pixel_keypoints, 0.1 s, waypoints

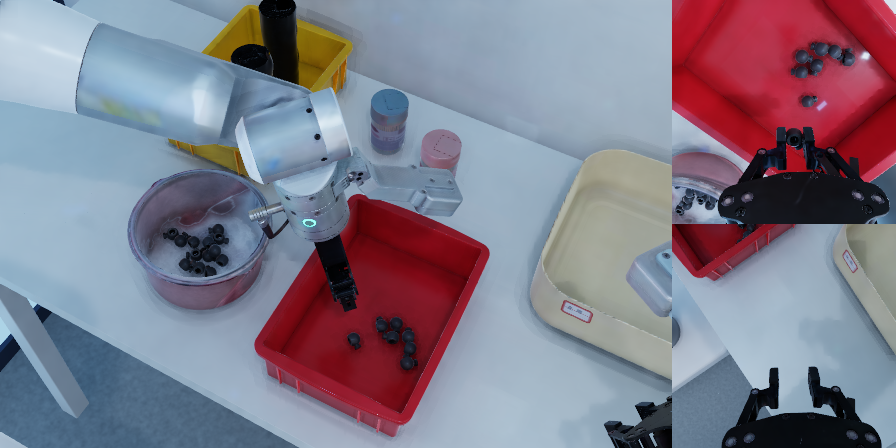R 254 168 692, -23 19 96, 87 -39 29, 27. L 8 66 882, 17 54 82, 25 78 -57, 14. Camera 853, 0 -59 -81

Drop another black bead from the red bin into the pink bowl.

R880809500778817500821777500 L462472505488576509484553499
